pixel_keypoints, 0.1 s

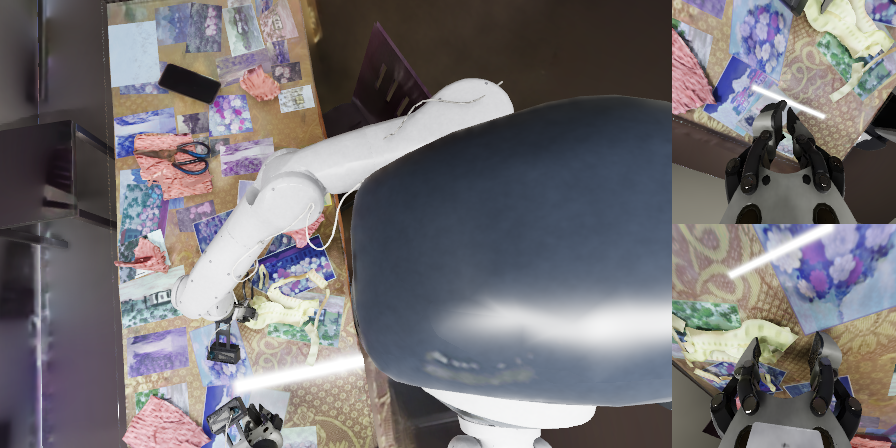R -245 240 958, 10 41 91, -99 -8 15, 71. L -167 412 803, -27 -19 94, 82 -57 12, 0. Camera 1002, 0 -20 -98

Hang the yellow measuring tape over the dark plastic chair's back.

R390622500423639501393633499 L429842500429774500421783500
